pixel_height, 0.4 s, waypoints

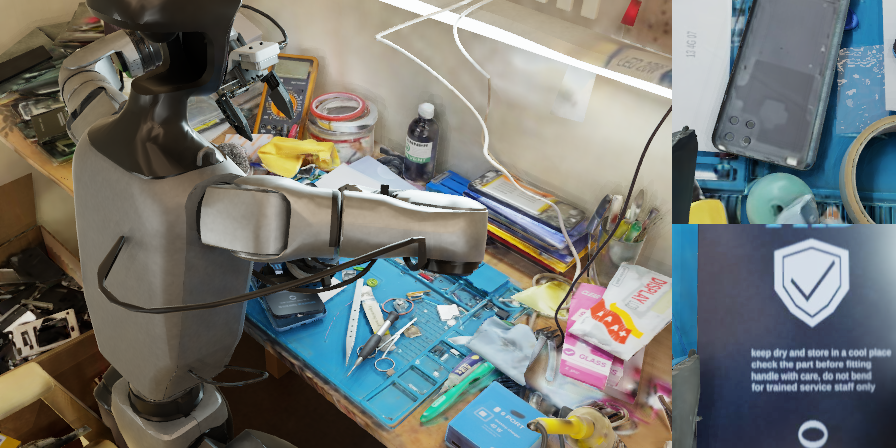R -62 719 762, -32 87 39, 91 17 37, 71. L -98 606 995, 53 70 -48, -67 -1 -75, 79. Camera 752, 0 63 78, 100 0 0

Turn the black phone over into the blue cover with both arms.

R295284028507500499459 L269124145500500500501
